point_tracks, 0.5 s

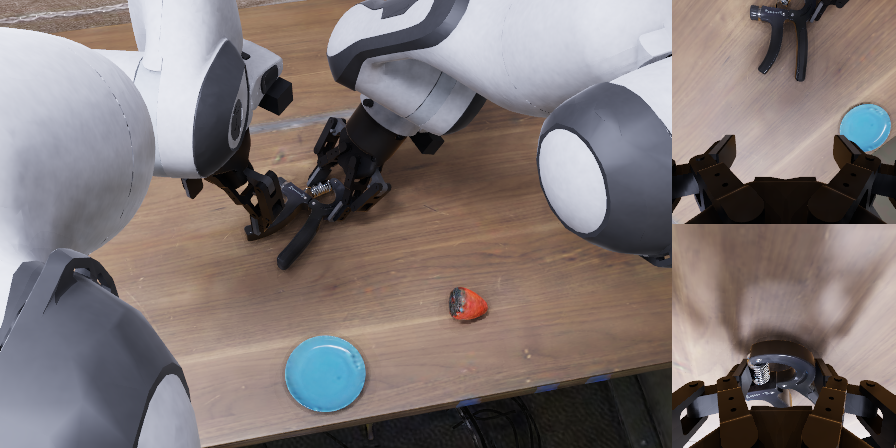R -12 -39 1058, -51 66 55, 47 75 -47, 54. L -122 -19 849, 0 55 84, 84 45 -29, 85. Camera 893, 0 -54 -84
0: (373.8, 133.6, 0.992)
1: (315.6, 177.1, 1.075)
2: (340.1, 215.7, 1.040)
10: (212.3, 138.9, 0.749)
11: (265.4, 228.3, 0.834)
12: (190.5, 187.2, 0.865)

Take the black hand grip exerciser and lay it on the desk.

0: (374.3, 133.9, 0.991)
1: (310.9, 169.4, 1.081)
2: (345.6, 224.3, 1.033)
10: (212.1, 139.2, 0.749)
11: (265.2, 228.7, 0.834)
12: (190.3, 187.6, 0.865)
